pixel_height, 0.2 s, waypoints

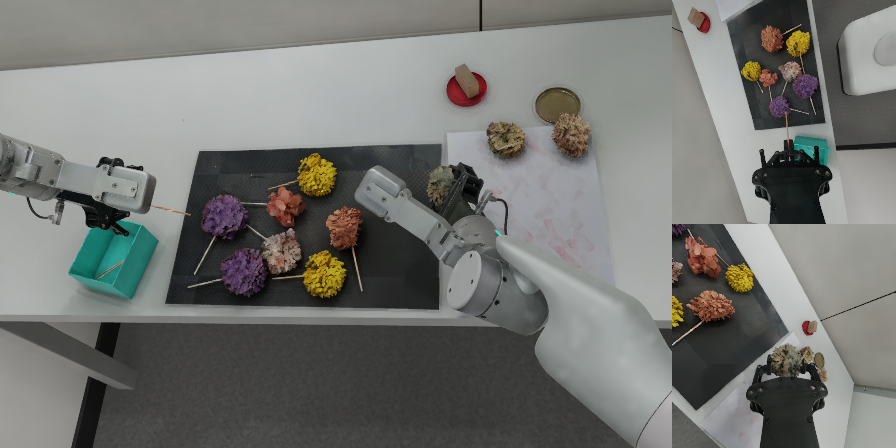R 1 748 418, -16 59 79, 54 -61 58, 46. L -401 676 405, 27 94 23, -24 30 -92, 1. Camera 853, -17 88 45, 98 19 0

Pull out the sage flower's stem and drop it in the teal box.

R479178103487521518454 L111214162491468497499
